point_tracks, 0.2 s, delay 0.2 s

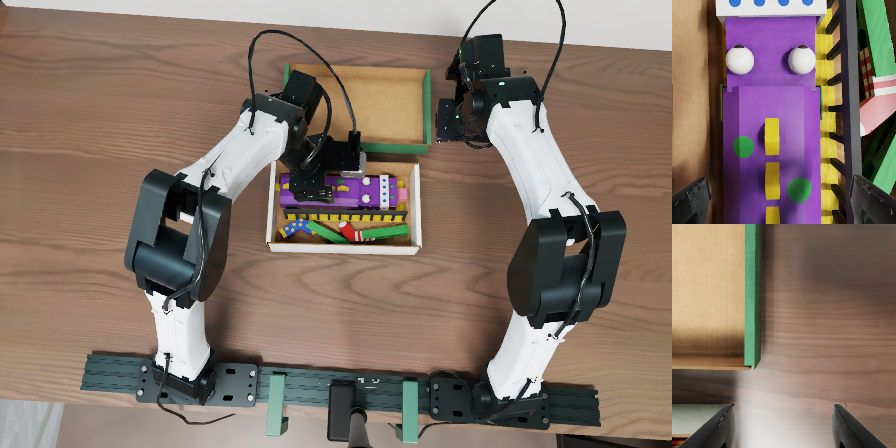R 215 -175 898, -2 -5 100, 100 3 2, 45. L -12 -75 913, 42 33 84, -4 94 -35, 67. Camera 925, 1 -31 -95
0: (474.8, 116.1, 0.778)
1: (437.2, 126.8, 0.897)
2: (473.1, 127.9, 0.898)
10: (297.9, 153.4, 0.811)
11: (328.5, 204.8, 0.897)
12: (330.5, 161.9, 0.928)

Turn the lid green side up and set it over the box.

0: (451.9, 100.7, 0.805)
1: (419.6, 110.3, 0.925)
2: (454.3, 111.8, 0.925)
10: (297.6, 140.4, 0.775)
11: (330.6, 193.3, 0.863)
12: (332.6, 148.7, 0.891)
